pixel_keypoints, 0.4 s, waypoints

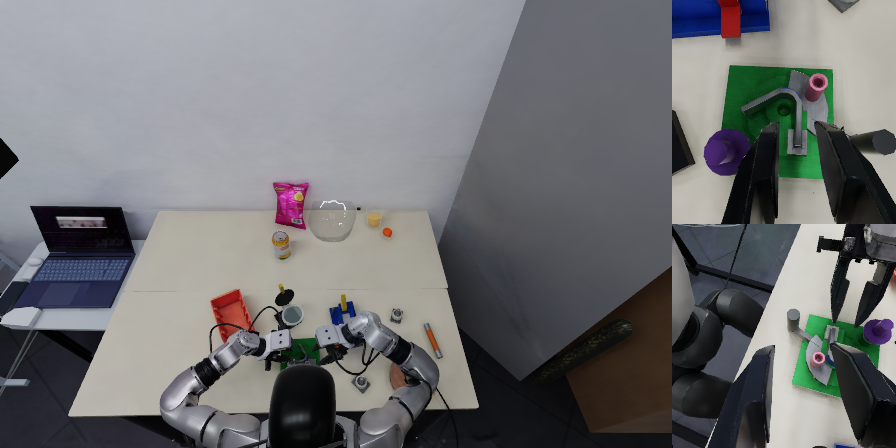R -48 355 891, -72 63 29, -35 -69 63, 35. L -135 383 976, 67 43 60, 12 74 -66, 22. Camera 1089, 2 -65 -76

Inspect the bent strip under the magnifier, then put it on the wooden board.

R515661500486713497478681502 L433691541464713544463696537
